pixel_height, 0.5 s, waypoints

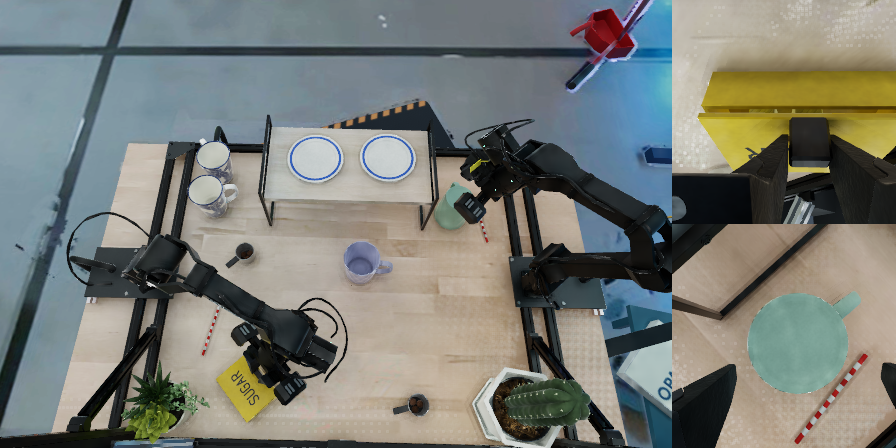R 323 889 465, -24 94 23, 68 -1 73, 79. L -168 974 68, -41 84 -36, 66 0 -75, 20. Camera 1026, 0 92 40, 100 0 0

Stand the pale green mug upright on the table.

R459201090501502499501 L244384094547498446480
